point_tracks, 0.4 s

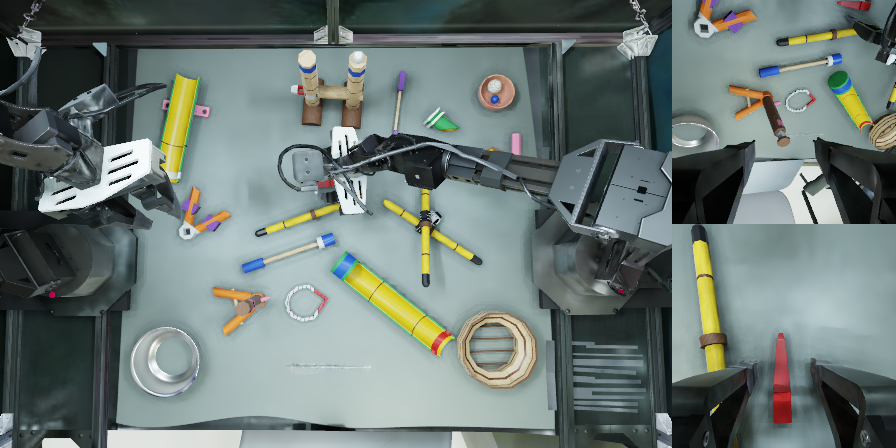R -26 -78 850, -52 13 85, -11 -99 8, 41. L -226 -8 574, 35 33 88, 92 -28 -27, 40. Camera 854, 0 -7 -100
0: (357.8, 168.2, 0.748)
1: (324.3, 198.6, 0.847)
2: (320.8, 167.3, 0.852)
10: (80.1, 178.7, 0.469)
11: (179.4, 210.6, 0.566)
12: (141.3, 224.0, 0.582)

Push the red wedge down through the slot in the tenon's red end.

0: (356.4, 169.5, 0.757)
1: (324.5, 199.9, 0.857)
2: (320.6, 168.6, 0.862)
